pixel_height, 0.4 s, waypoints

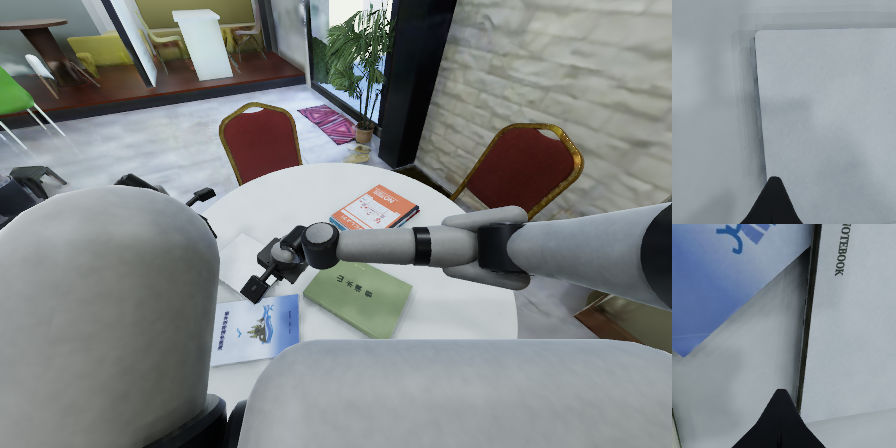R -140 519 322, -25 96 14, -82 -28 50, 0. L -360 521 450, 47 87 13, 74 -31 -59, 0. Base. Camera 590, 0 72 69, 100 0 0

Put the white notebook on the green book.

R281275071 L213237069 B495520483
